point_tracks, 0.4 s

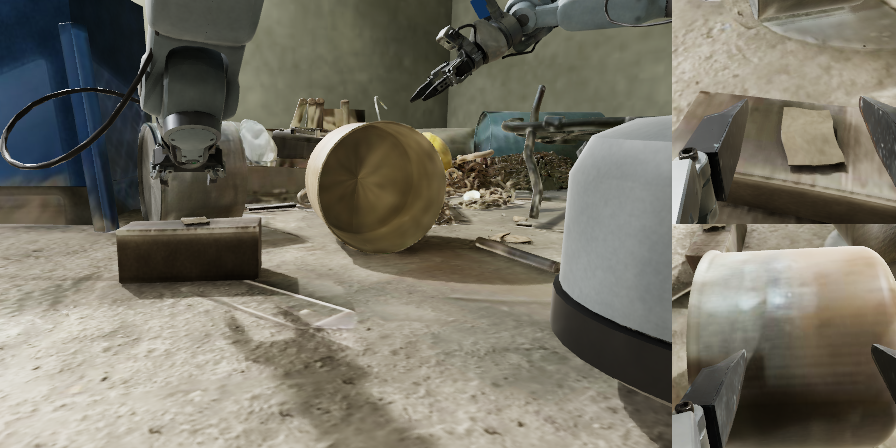R 174 -262 1051, -78 63 -3, -20 -20 96, 71. L -234 -66 802, -28 26 93, 95 -5 30, 60. Camera 264, 0 -98 -21
0: (464.0, 62.8, 1.055)
1: (427.7, 97.4, 1.008)
2: (412.1, 99.1, 1.095)
10: (189.0, 153.1, 0.691)
11: (214.3, 181.9, 0.814)
12: (161.9, 183.4, 0.790)

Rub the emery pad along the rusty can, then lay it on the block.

0: (464.1, 62.9, 1.055)
1: (427.7, 97.5, 1.008)
2: (412.2, 99.2, 1.095)
10: (192.6, 149.8, 0.688)
11: (217.9, 178.7, 0.811)
12: (165.2, 180.4, 0.787)
